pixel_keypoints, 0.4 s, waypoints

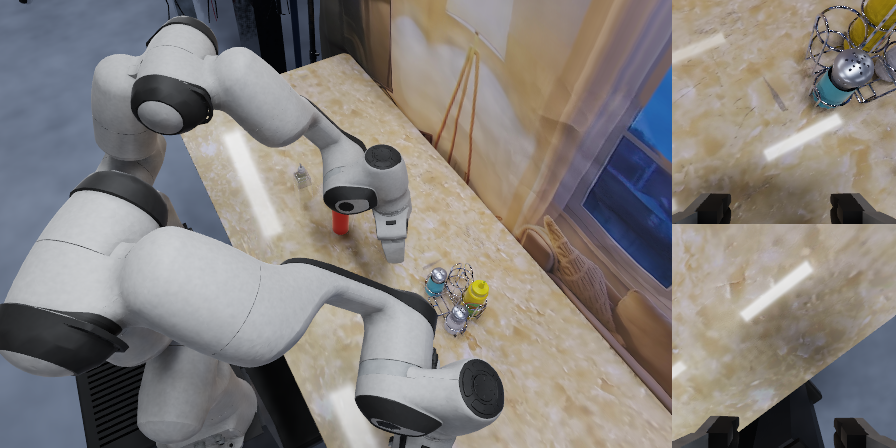R 107 340 795, -25 50 83, -24 80 -55, 52. L 149 32 1128, 21 58 79, -6 81 -58, 54. Camera 1082, -1 -57 -82

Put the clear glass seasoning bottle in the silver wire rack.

R591778500566762502559830498 L506402516518467516513430519
